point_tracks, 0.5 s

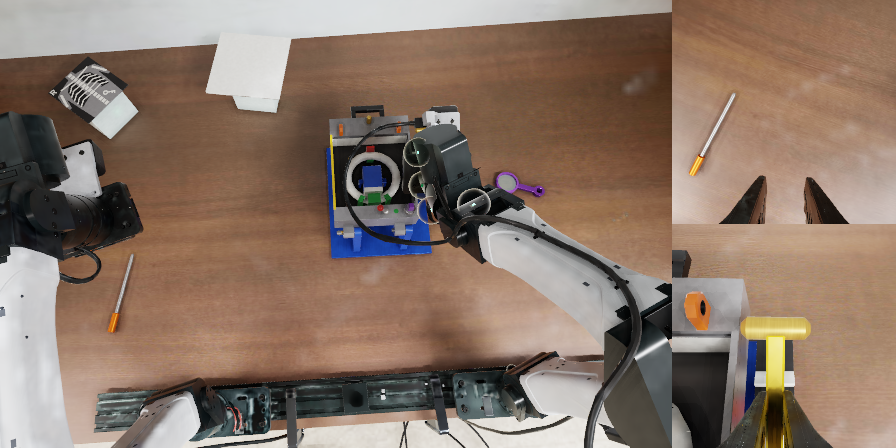R 153 -122 734, -1 -51 86, 100 -4 0, 7. L -300 -4 588, -11 -1 99, 93 -35 10, 18. Camera 791, -1 -31 -95
0: (440.7, 182.4, 0.630)
1: (417.0, 153.0, 0.734)
2: (433.0, 152.5, 0.734)
10: (75.0, 220.8, 0.468)
11: (131.6, 216.1, 0.589)
12: (104.4, 225.7, 0.586)

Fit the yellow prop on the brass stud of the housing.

0: (439.8, 160.0, 0.632)
1: (415.6, 152.4, 0.748)
2: (429.9, 151.7, 0.748)
10: (74.9, 220.9, 0.468)
11: (131.7, 216.2, 0.589)
12: (104.2, 225.9, 0.585)
